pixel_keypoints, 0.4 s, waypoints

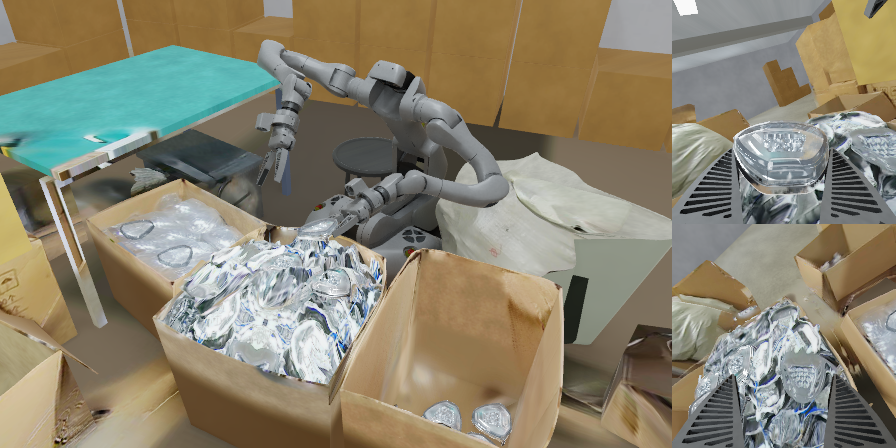R -217 -139 1631, -25 95 -19, -55 2 84, 119. L -40 25 1555, -73 45 -51, -60 -6 80, 115. Camera 1552, 0 -83 -56

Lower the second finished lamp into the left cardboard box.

R442384501442432499422438504 L528484484493516479512521499
